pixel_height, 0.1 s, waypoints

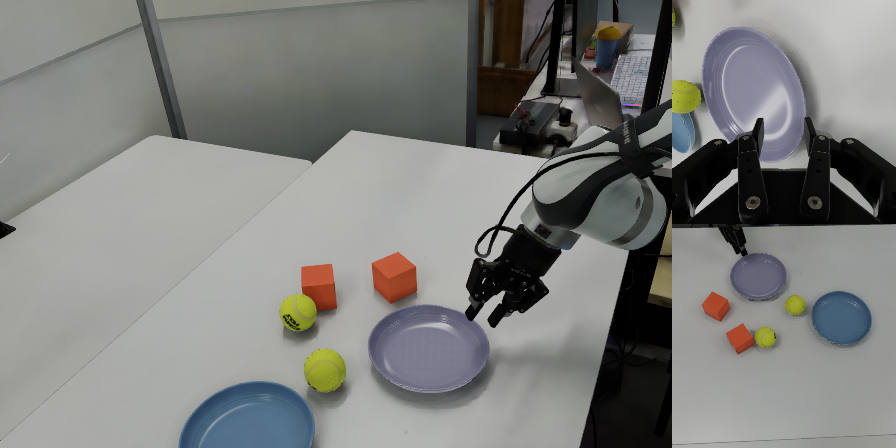R 177 690 749, -52 85 -9, 84 53 13, 44. Camera 760, -5 55 84, 100 9 0

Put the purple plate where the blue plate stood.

R488318065501500500501
